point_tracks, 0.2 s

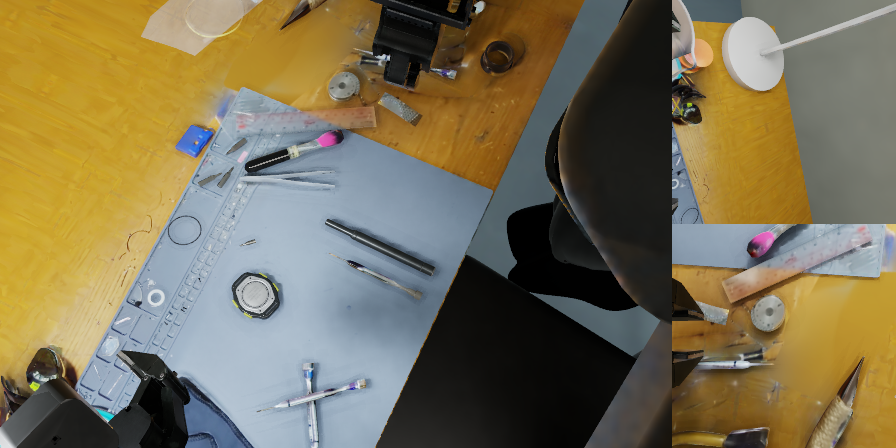R 73 -157 1005, 0 30 95, 34 -90 29, 22. L -198 137 727, -60 -33 73, 67 -70 24, 107. Camera 962, 0 -30 -95
0: (417.3, 7.0, 0.891)
1: (401.3, 85.9, 0.999)
2: (414.5, 50.1, 1.011)
10: (139.0, 498.1, 0.639)
11: (127.1, 347.7, 0.742)
12: (-2.0, 477.8, 0.712)

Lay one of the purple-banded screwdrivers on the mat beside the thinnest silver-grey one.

0: (418.1, -2.4, 0.893)
1: (402.0, 77.9, 1.001)
2: (415.2, 41.4, 1.013)
